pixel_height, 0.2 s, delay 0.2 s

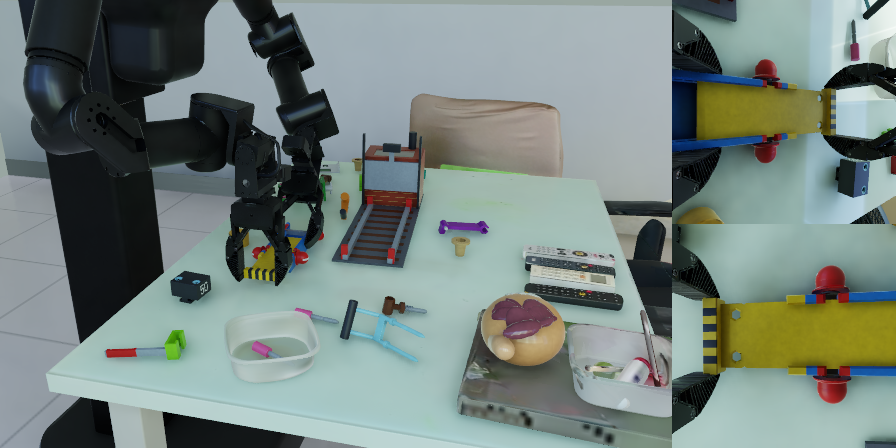R -146 533 1062, -1 100 -4, 97 0 -26, 68. L -100 537 1241, -18 71 -68, -97 0 25, 68. Camera 556, 0 37 93, 100 0 0

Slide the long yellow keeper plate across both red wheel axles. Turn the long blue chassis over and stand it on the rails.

R261275023500500500459 L290242019500500500459
